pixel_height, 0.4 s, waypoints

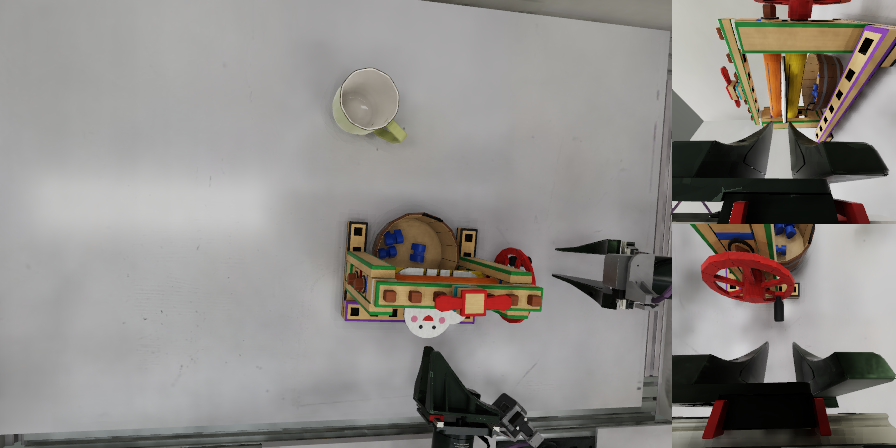R 462 605 -101, -76 65 4, 6 0 100, 38. L 245 576 -228, 13 5 99, 0 100 -5, 22. Camera 702, 16 98 -6, 99 -16 0

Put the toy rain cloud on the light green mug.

R564264097500500500501 L431357117500497501501
